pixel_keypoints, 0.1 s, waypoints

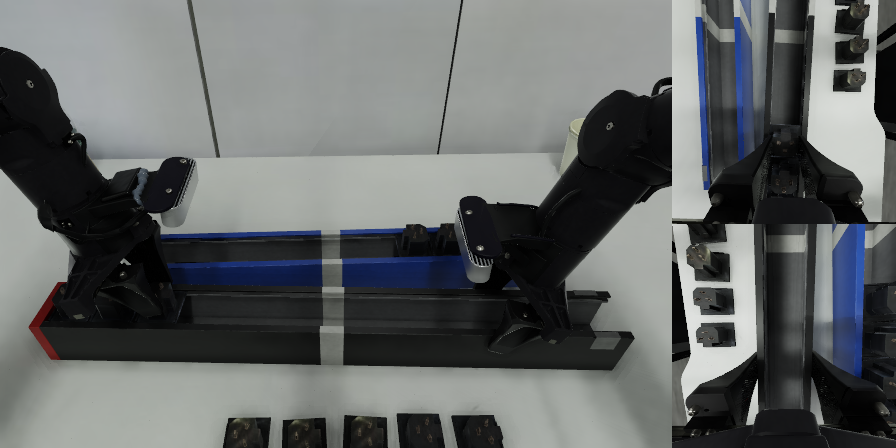R 165 97 481, -29 74 61, 1 -64 77, 62. L -187 68 468, 28 74 61, -1 64 -77, 32. Camera 435, 0 -76 -65

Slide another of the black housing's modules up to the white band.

R721515500664679510647601491 L337473505392629512400583495
